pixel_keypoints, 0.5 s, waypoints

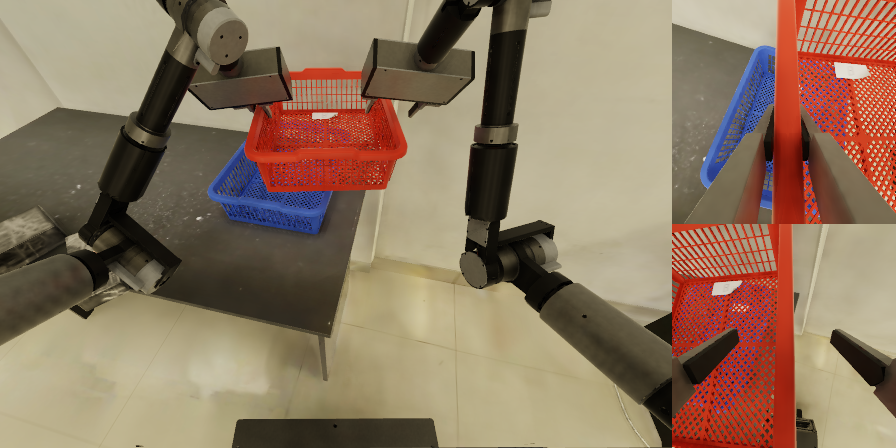R 108 -226 576, -13 6 99, 99 5 12, 82. L -150 -229 600, 5 6 100, 99 -10 -5, 14. Base. Camera 1253, 0 -66 -75

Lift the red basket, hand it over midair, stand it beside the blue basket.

R581253458529308466582317468 L406287498433334499423335498
